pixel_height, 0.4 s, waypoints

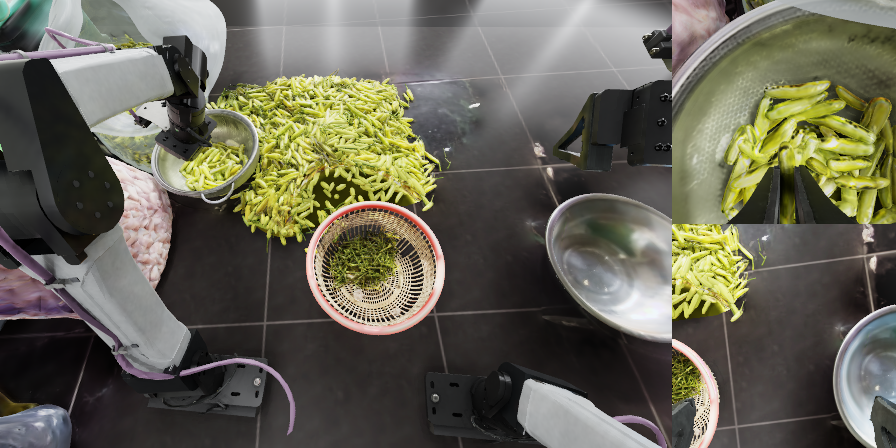R 290 245 203, 2 88 47, 100 1 -7, 90. L -339 458 403, -47 86 18, 38 2 93, 7. Camera 562, -3 90 44, 100 4 0

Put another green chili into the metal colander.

R609150317 L202151077499488497498
